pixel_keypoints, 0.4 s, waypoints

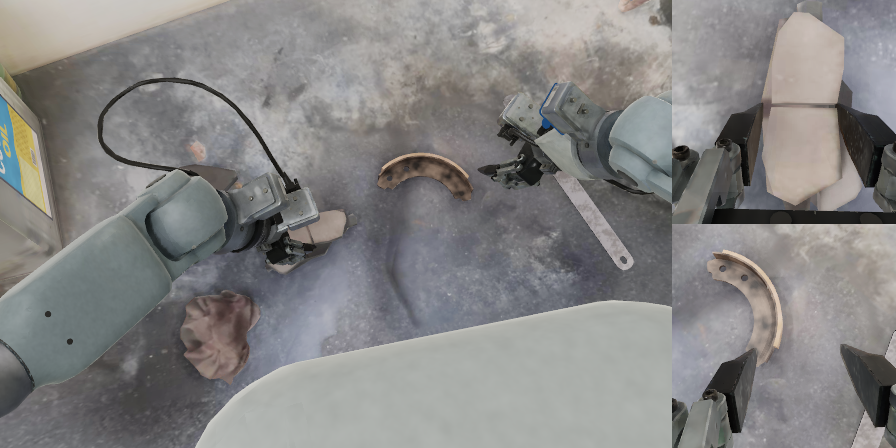R 211 -95 1168, -41 -3 91, 54 -82 21, 57. L -43 11 1218, 42 6 91, 37 90 -23, 47. Camera 1212, 0 -25 -97

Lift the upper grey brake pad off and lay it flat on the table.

R712387499640430499671357500 L427504487472520493466501484
